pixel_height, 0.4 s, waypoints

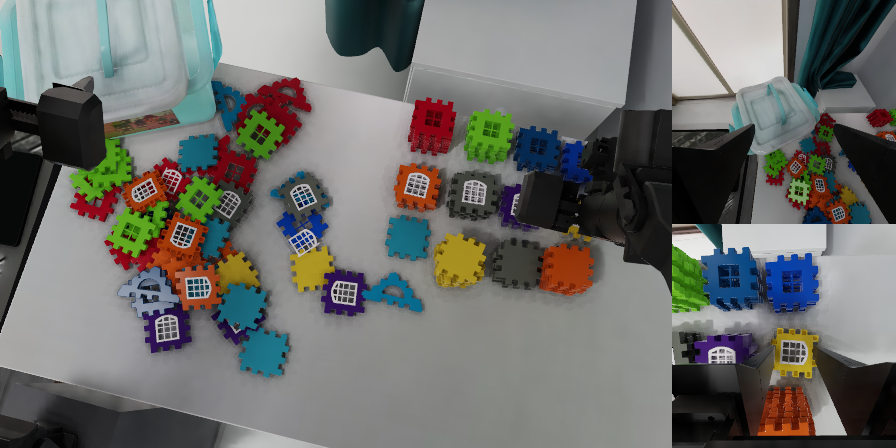R 309 761 212, 5 96 28, 97 2 -24, 39. L -267 503 268, 18 62 76, 97 1 -23, 86. Camera 785, 0 97 25, 100 0 0

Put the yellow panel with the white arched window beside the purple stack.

R579215022500499501521 L038076282500500500500
